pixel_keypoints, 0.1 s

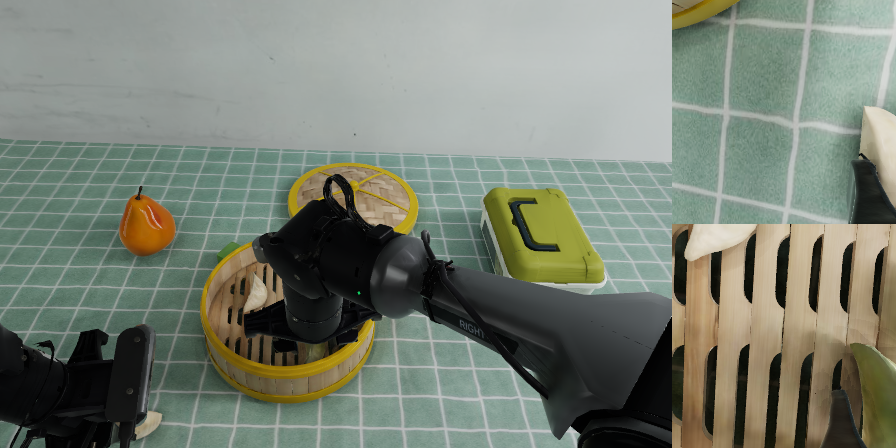R -26 137 573, -4 55 83, 99 -11 11, 38. L -225 209 515, 23 53 81, 9 82 -56, 23. Camera 530, 2 -74 -67

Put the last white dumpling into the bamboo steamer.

R482586468455660474508650475 L209751500287821503294766497
